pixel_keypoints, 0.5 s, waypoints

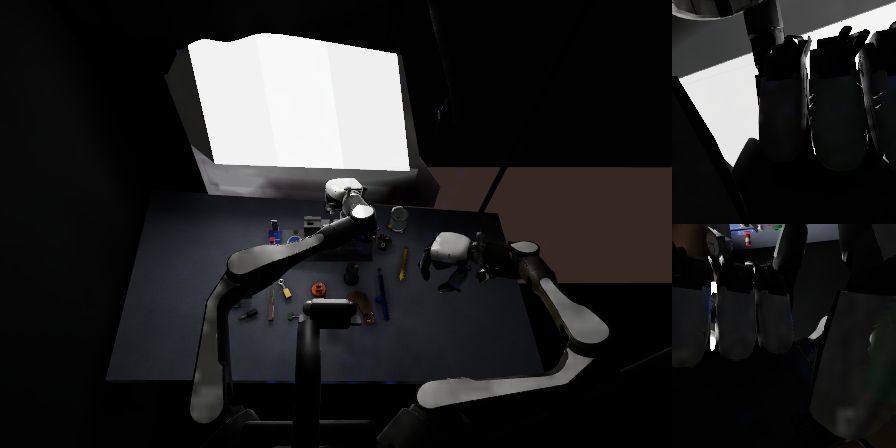R 256 153 1070, -51 82 28, 71 58 -39, 30, tips 30 100 69, 32 45 75, 19 75 5, 35 73 -7, 50 72 -24. L 34 -24 1176, 40 25 88, -44 -79 43, 42, tips 38 -111 67, 38 -43 70, 19 -76 8, 34 -74 -5, 46 -74 -24. Camera 1137, 2 -57 -82

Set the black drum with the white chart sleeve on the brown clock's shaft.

R624532500591579499604595501t500501500i500500500 L516416348534412355540438369t500500500i500501500
